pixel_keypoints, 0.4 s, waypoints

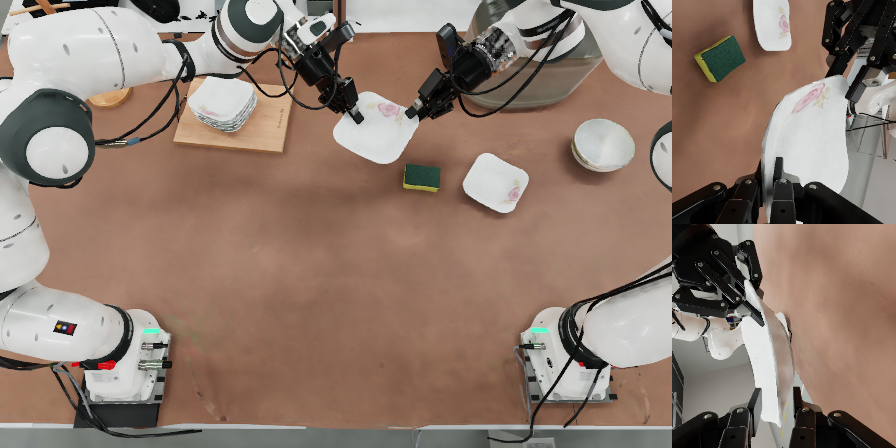R 166 -232 859, -78 61 17, 39 25 89, 30. L 45 -234 885, 63 69 35, 43 5 -90, 10. Camera 1032, -1 -36 -93

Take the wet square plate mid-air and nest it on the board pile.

R624284502575332507580347500 L483274502520340508516343497
